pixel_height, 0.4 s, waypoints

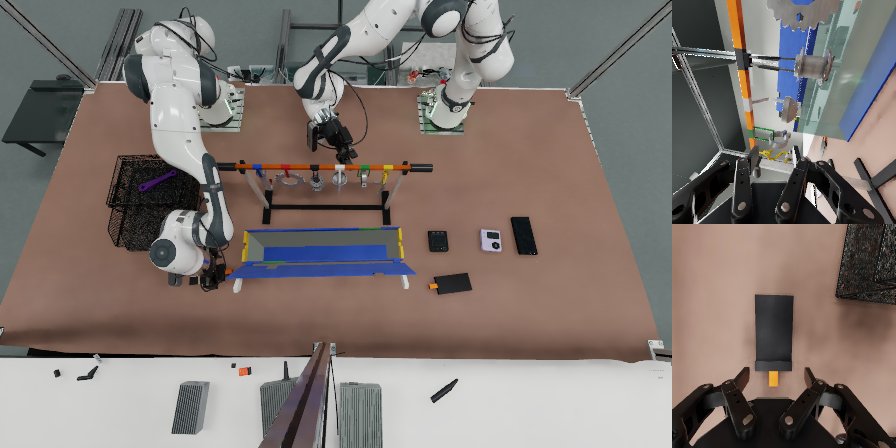R -432 1018 153, 0 100 2, -13 -2 99, 88. L 59 791 477, 44 -12 -89, -6 98 -17, 58. Camera 1050, 0 95 31, 100 0 0

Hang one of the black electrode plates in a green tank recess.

R222273009497500500501 L353162259500500500501
